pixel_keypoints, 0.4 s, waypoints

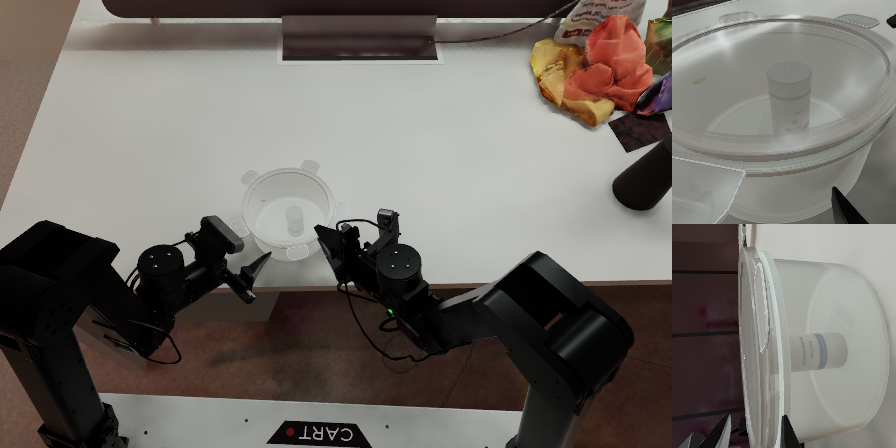R -23 22 800, -68 -49 55, 15 63 76, 26. L -147 39 838, 67 -45 59, 71 62 -34, 61. Camera 793, 2 -49 -87

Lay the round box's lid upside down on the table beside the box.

R534574504483510517485521492 L364582503434551504406511502
